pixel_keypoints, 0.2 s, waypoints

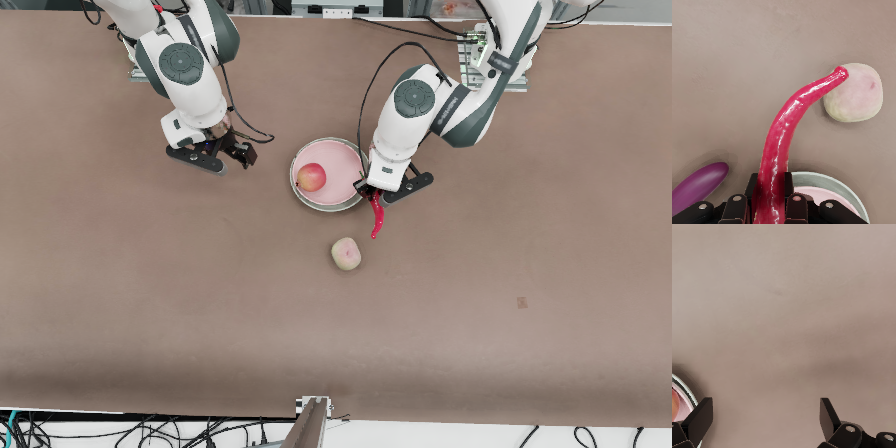R -258 -154 973, -4 30 95, -94 -33 7, 89. L 93 -74 982, -10 40 91, -87 41 -28, 24. Camera 1037, 0 -32 -95

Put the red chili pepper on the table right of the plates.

R335351487376401487334384489 L508399517499441519506436512
